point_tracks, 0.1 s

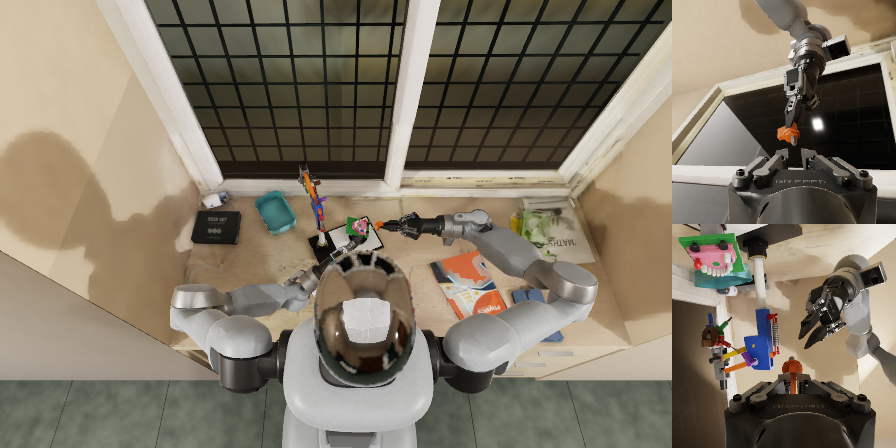R 149 6 1214, -100 0 4, -2 80 -60, 8. L 82 46 1231, 74 -66 -13, 26 12 96, 17. Camera 1309, -2 -50 -86
0: (420.1, 226.0, 1.209)
1: (382.2, 222.5, 1.222)
2: (382.6, 229.5, 1.206)
10: (333.8, 261.8, 1.246)
11: (362.4, 238.5, 1.249)
12: (360.1, 237.6, 1.213)

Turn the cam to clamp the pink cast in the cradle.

0: (418.1, 224.5, 1.215)
1: (380.3, 222.3, 1.227)
2: (380.6, 227.3, 1.215)
10: (332.1, 261.8, 1.252)
11: (360.7, 238.8, 1.257)
12: (358.5, 237.8, 1.221)
